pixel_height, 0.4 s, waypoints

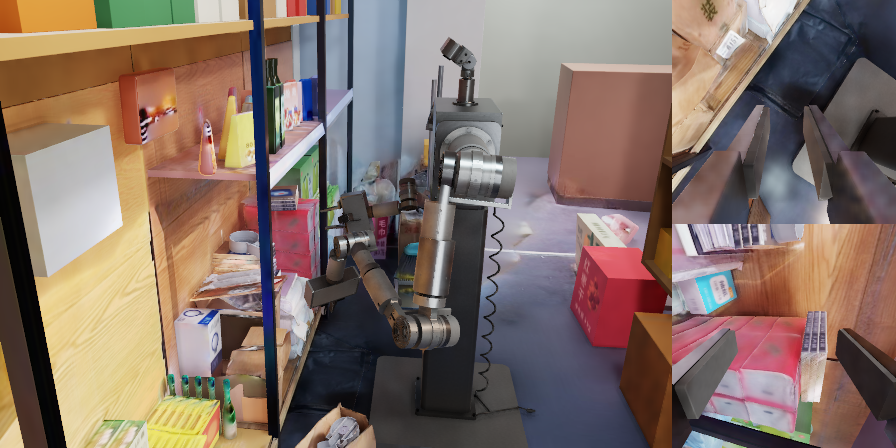R -33 698 1967, -93 25 27, -24 -97 7, 57. L -25 848 1577, -12 88 47, 90 -11 43, 19. Camera 1155, 0 34 94, 100 0 0

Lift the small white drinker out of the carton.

R327219456500501499499 L329345257486517487501
